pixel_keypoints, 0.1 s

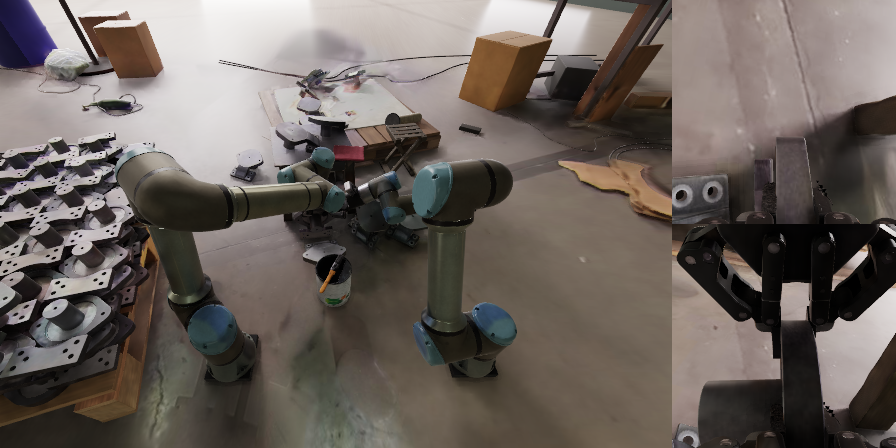R -47 -53 1161, -88 35 34, -12 -83 54, 21. L -129 -49 1145, -29 54 79, -12 -84 52, 21. Camera 954, 0 -71 -71

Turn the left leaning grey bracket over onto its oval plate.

R514461493489481496488473490 L475451493468474492469484497
